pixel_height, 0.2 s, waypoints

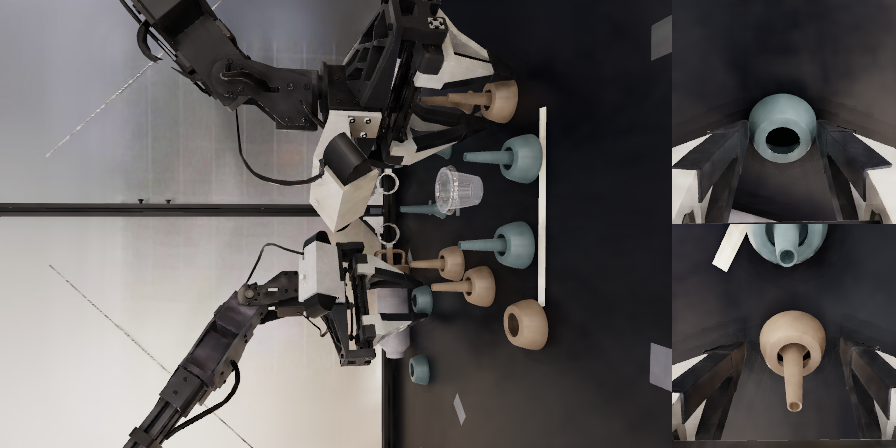R -369 179 98, 0 100 -1, -86 -1 -51, 52. L -567 182 -108, 0 100 0, 50 0 -87, 36. Camera 198, -99 14 -2, 14 99 0

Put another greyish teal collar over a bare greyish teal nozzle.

R489098016501500500502 L416300016500500500490
